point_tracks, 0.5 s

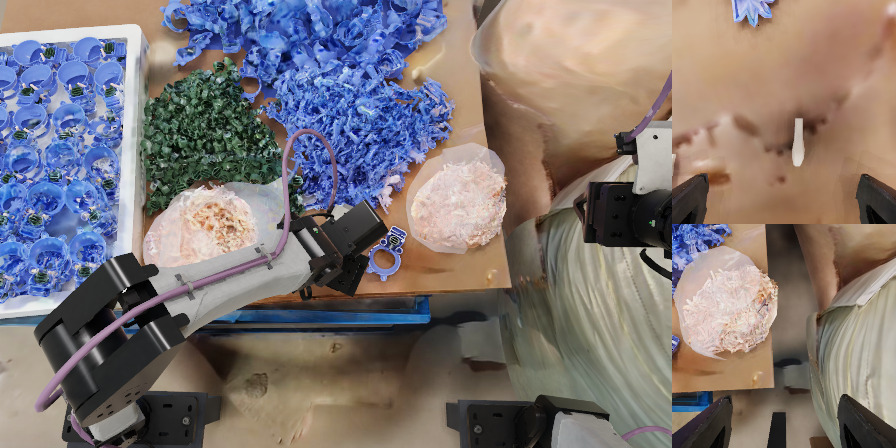R 328 -23 566, 0 -17 99, 100 0 0, 55. L -12 66 803, 6 11 99, 91 40 -10, 74. Camera 807, 0 -31 -95
0: (676.9, 221.8, 0.447)
1: (575.0, 205.4, 0.566)
2: (636.4, 205.6, 0.566)
10: (322.4, 260.2, 0.684)
11: (353.6, 273.6, 0.798)
12: (304.3, 251.3, 0.808)

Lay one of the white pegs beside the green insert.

0: (676.7, 222.3, 0.448)
1: (574.9, 205.7, 0.566)
2: (636.3, 205.8, 0.566)
10: (322.4, 257.2, 0.673)
11: (357.6, 267.1, 0.786)
12: (307.4, 244.9, 0.798)
